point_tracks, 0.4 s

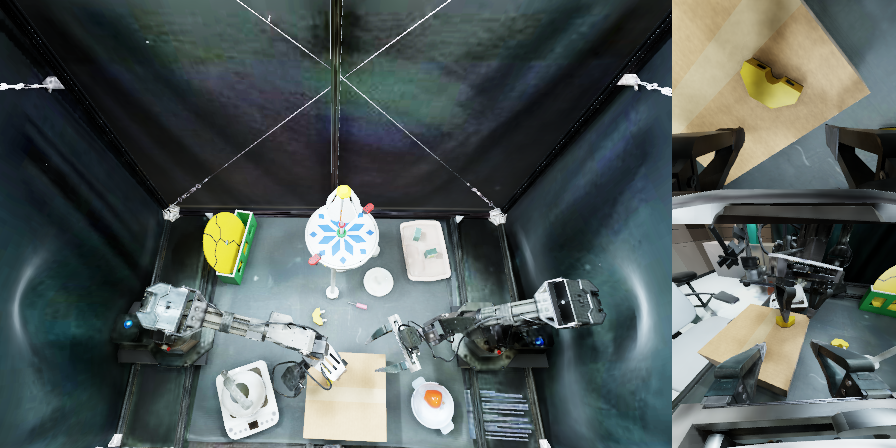R 102 359 1038, -90 42 12, -35 -85 39, 67. L -11 377 1060, 21 51 84, -69 -53 50, 66. Camera 1250, 1 -43 -90
0: (414.3, 339.0, 1.023)
1: (379.8, 372.0, 1.021)
2: (367.5, 340.5, 1.055)
10: (321.5, 349.8, 0.959)
11: (321.6, 349.0, 1.081)
12: (342.8, 370.9, 1.038)

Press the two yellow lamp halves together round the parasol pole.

0: (413.2, 338.6, 1.025)
1: (378.4, 371.0, 1.025)
2: (366.7, 339.4, 1.060)
10: (314.5, 338.2, 0.982)
11: (319.9, 343.9, 1.098)
12: (345.0, 355.8, 1.053)
